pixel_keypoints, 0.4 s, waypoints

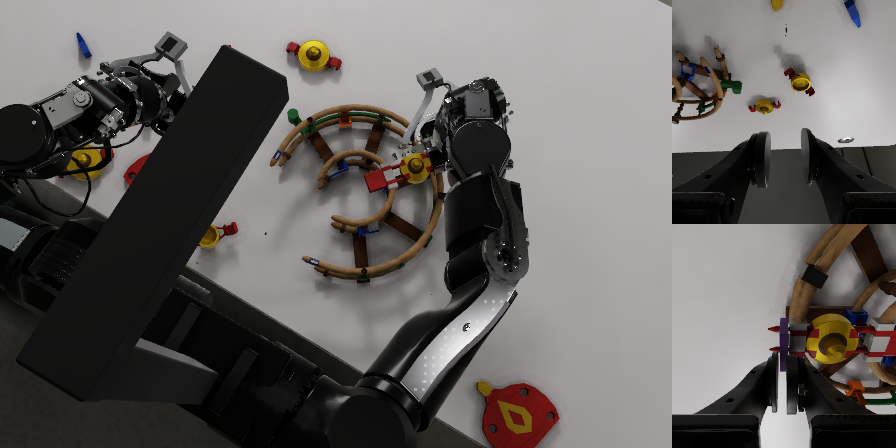R 155 -114 1157, -5 5 100, -94 32 -7, 7. L -202 -177 1053, 34 -29 90, -81 -57 12, 28. Camera 1193, 0 -21 -98

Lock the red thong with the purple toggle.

R623362495618376496593389495 L311293503331264510380311506
